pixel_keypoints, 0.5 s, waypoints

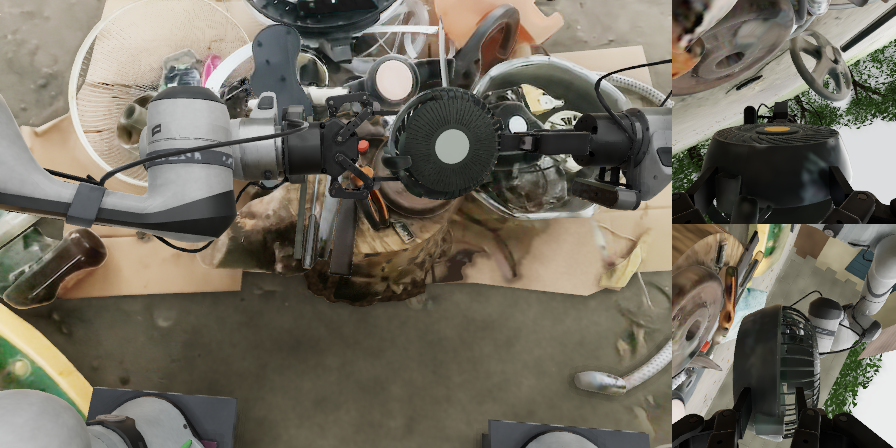R 237 -117 615, -100 2 2, -1 23 -97, 40. L 92 -114 626, 100 -4 8, -3 -97 -23, 88. Camera 710, -3 -27 -96

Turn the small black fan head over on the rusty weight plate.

R717400565634415555646392561 L504384532579347588581444507
